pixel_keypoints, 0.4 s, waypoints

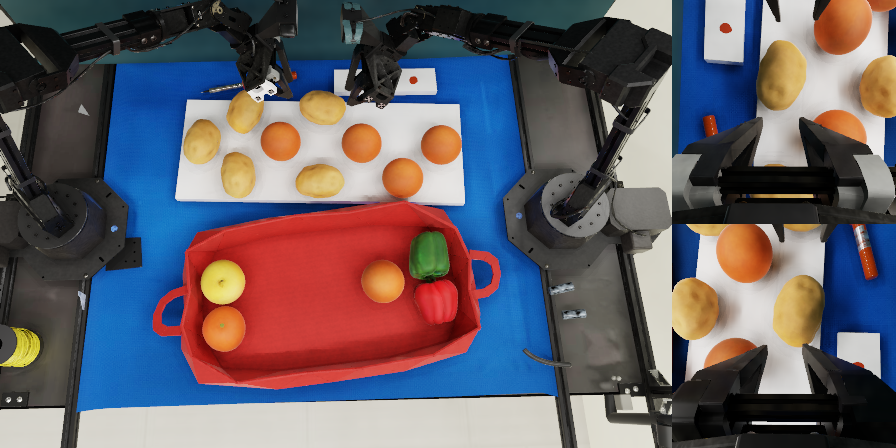R 25 -252 988, -61 40 69, -4 -88 47, 34. L -91 -266 988, 55 37 75, 3 89 -46, 35. Camera 977, 0 -30 -95

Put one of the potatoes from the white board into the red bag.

R552280570514346567513316565 L419274570457339567457311562
